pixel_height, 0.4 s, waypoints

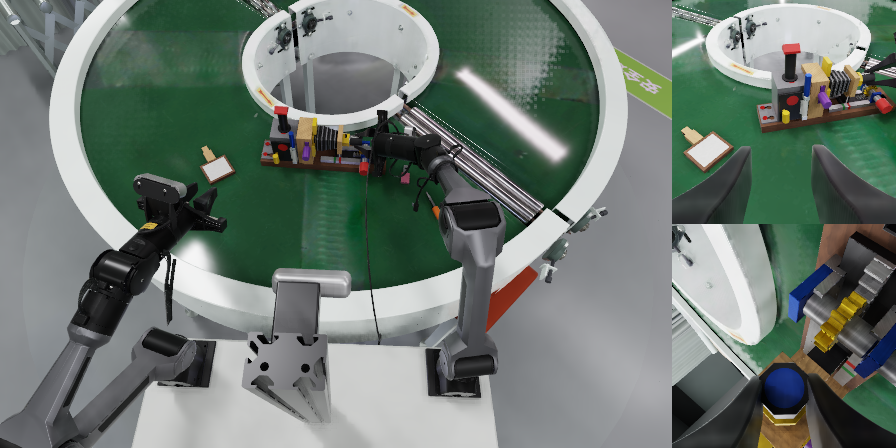R 70 824 686, -64 52 57, -5 71 -70, 26. L -246 638 408, 29 38 88, 95 -2 -30, 35. Camera 921, 1 88 47, 100 -1 0

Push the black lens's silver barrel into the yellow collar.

R360141096500500501523 L202192282500500500501
